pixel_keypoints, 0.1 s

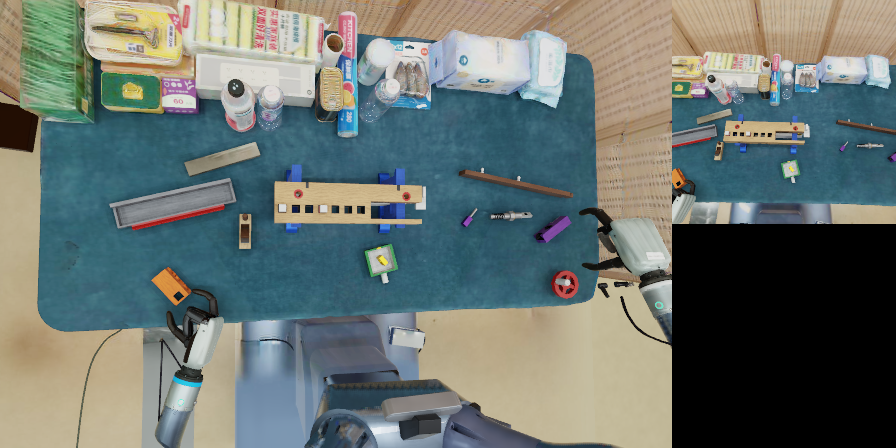R 522 33 825, -55 1 83, -10 -99 -6, 98, tips -26 71 139, -34 154 141, -40 78 98, -55 78 85, -68 79 71. L -328 170 845, -66 -63 40, 73 -66 17, 60, tips -4 88 130, 12 135 149, 17 79 86, 33 80 75, 51 81 70. Camera 948, 20 -4 -98

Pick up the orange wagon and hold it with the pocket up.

R818526500749567500746479500t500501500i500499500 L376675514360596512333631514l500500500
